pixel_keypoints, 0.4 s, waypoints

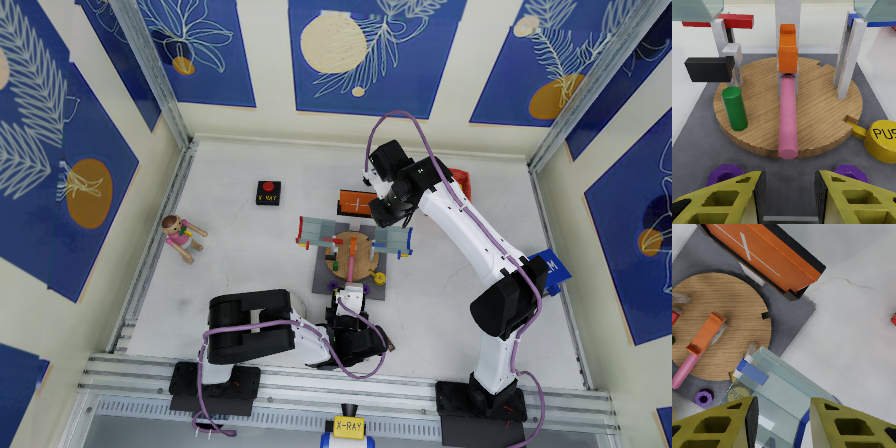R 123 -23 888, -8 21 97, 85 -49 17, 26. L 34 170 944, 10 -64 76, 99 10 -4, 25. Camera 946, 2 -52 -85

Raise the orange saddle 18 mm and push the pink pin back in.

R545494480530515486546510480 L510660500522601500504598500
